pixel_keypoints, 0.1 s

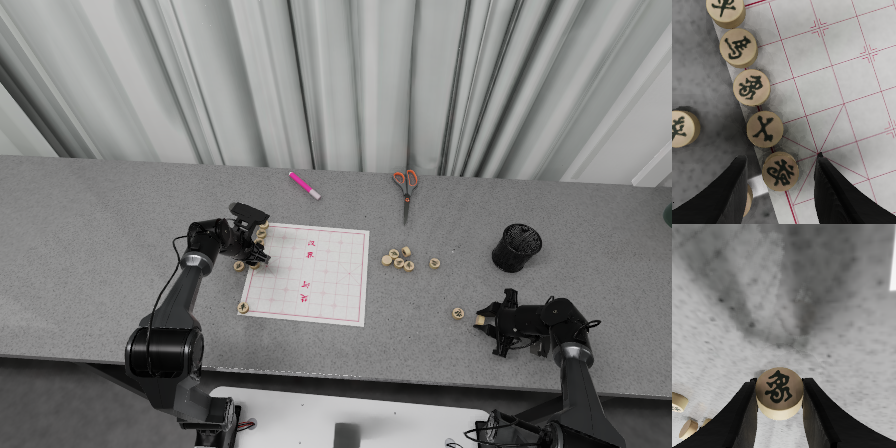R 336 223 898, -37 18 91, -32 90 -31, 25. L -209 73 977, 15 26 95, 90 37 -24, 36. Camera 905, 0 -57 -82

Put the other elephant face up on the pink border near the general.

R691646480649629482646653484 L397528496425551497408540495
